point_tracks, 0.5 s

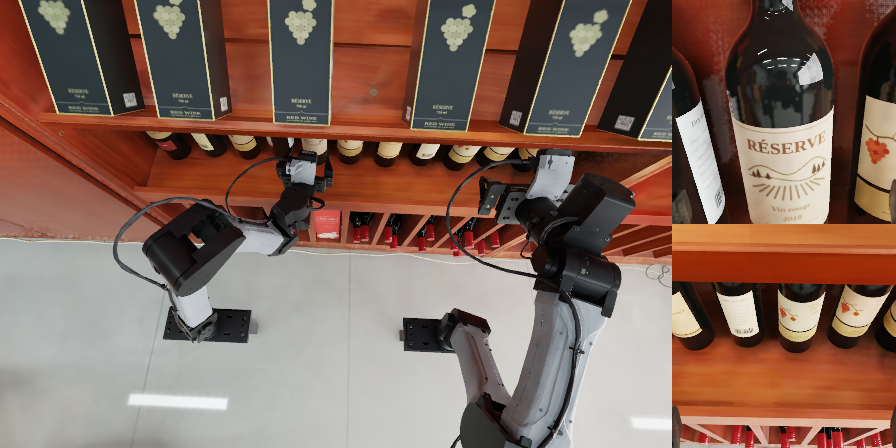R 331 -78 597, 0 -61 79, 100 2 2, 98. L -68 -175 787, 11 -93 35, 99 11 -2, 88. Camera 837, 1 -33 -94
0: (542.7, 220.8, 0.501)
1: (478.9, 182.3, 0.596)
2: (540.5, 183.8, 0.598)
10: (301.7, 197.4, 0.745)
11: (330.2, 156.8, 0.786)
12: (287.7, 152.0, 0.788)

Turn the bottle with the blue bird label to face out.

0: (542.7, 220.8, 0.501)
1: (479.0, 182.2, 0.596)
2: (540.5, 183.7, 0.597)
10: (273.0, 193.6, 0.743)
11: (302.5, 152.2, 0.782)
12: (259.4, 148.1, 0.784)
